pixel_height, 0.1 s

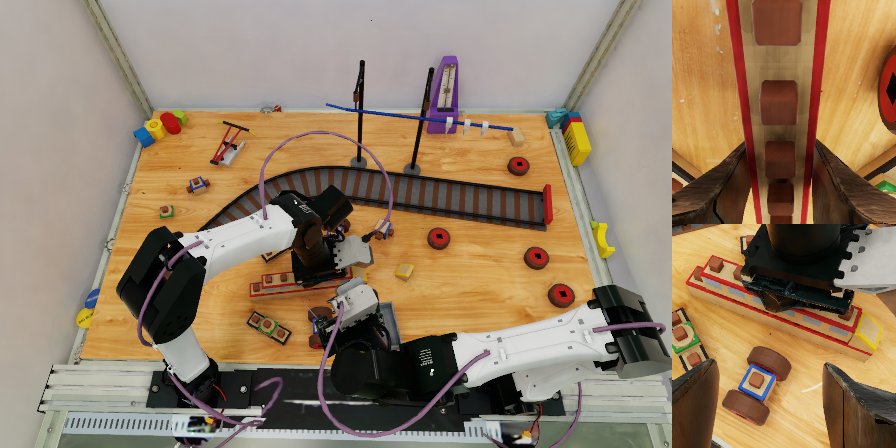R -17 752 277, -47 26 84, 87 0 49, 56. L -75 890 402, 19 98 2, 11 0 -99, 31. Camera 953, -2 86 51, 100 2 0

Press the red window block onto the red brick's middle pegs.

R336310201500500500501 L307288037492500506487
